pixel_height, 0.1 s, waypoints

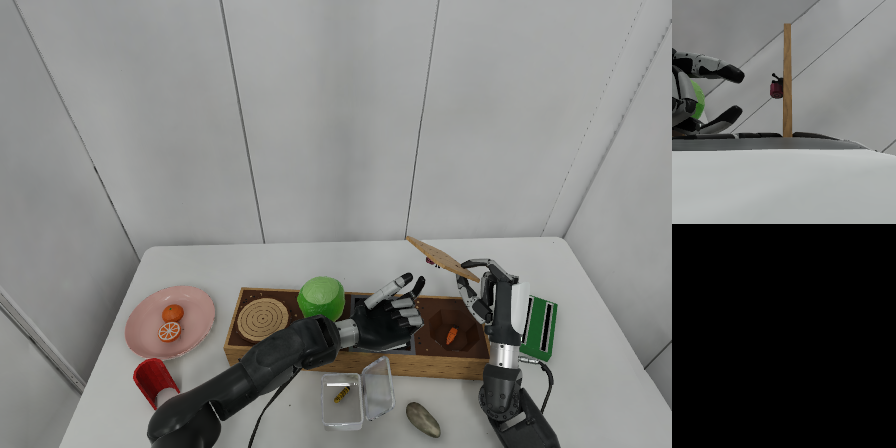R 231 591 512, -84 -25 49, 48 -75 45, 6, tips -55 143 168, -52 170 164, -41 122 106, -58 127 97, -85 124 93. L 143 600 498, 59 -75 30, 66 66 37, 29, tips -5 128 185, -6 177 180, 5 124 115, 24 129 113, 45 130 116. Camera 834, -1 68 74, 100 1 0

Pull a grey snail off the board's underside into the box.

R460270243500500498494t500499500i500501500 L417277240500499499505t500500500i500499500
